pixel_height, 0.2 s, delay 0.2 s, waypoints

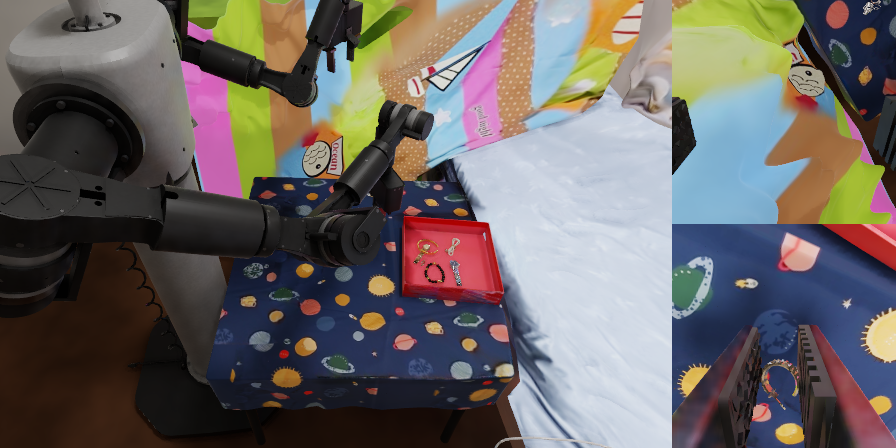R 111 738 794, 0 100 0, 36 0 -93, 16. L 15 507 1169, 0 100 2, -61 2 -79, 80. Camera 866, 0 70 71, 100 0 0

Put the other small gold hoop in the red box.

R423262078500502500495 L341062359
